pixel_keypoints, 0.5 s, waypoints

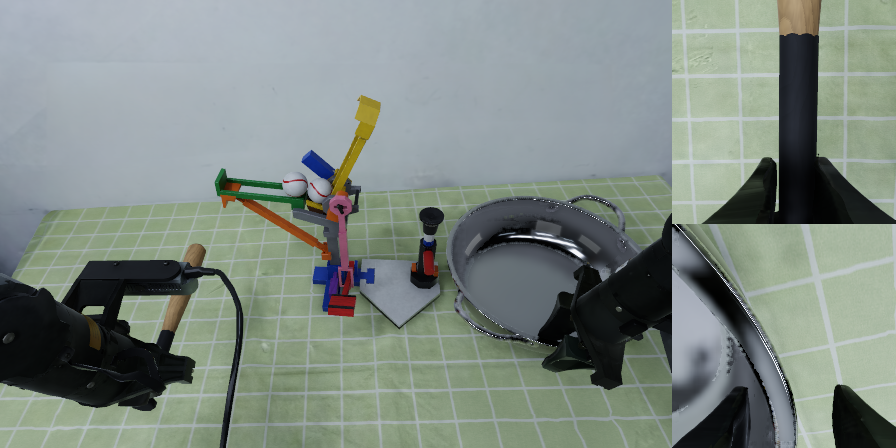R 267 152 507, -26 63 73, -25 69 -68, 33. L -193 160 425, 6 50 87, 100 -2 -6, 15. Camera 547, -7 -71 -70

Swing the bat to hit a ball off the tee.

R795608500715647506719709503 L242695500322734501303734499
